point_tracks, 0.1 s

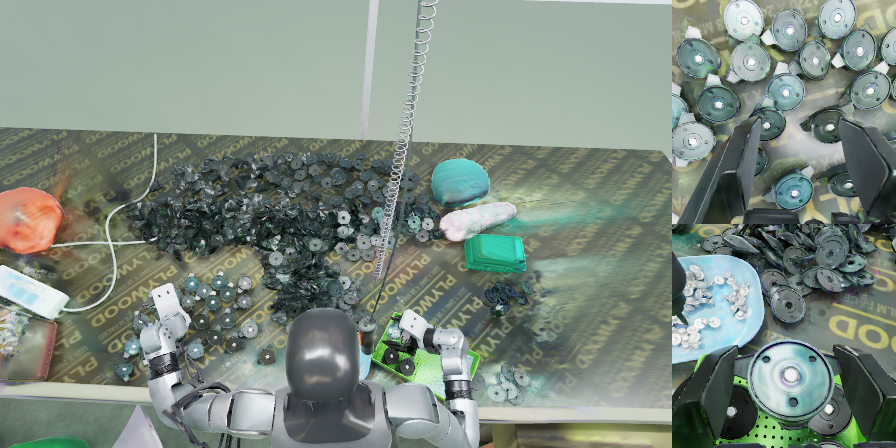R 141 274 1063, -76 0 65, 43 -75 51, 60. L -403 236 1066, -27 5 96, 89 -36 27, 49. Camera 1114, 1 -57 -82
0: (433.7, 339.1, 0.985)
1: (385.2, 344.7, 1.043)
2: (396.6, 317.2, 1.084)
10: (174.2, 324.1, 0.950)
11: (192.5, 310.2, 1.075)
12: (165.9, 321.5, 1.056)

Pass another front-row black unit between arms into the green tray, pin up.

0: (433.5, 340.7, 0.988)
1: (388.0, 339.6, 1.055)
2: (393.6, 326.2, 1.076)
10: (149.0, 340.9, 0.931)
11: (161.9, 328.5, 1.054)
12: (134.4, 342.8, 1.024)
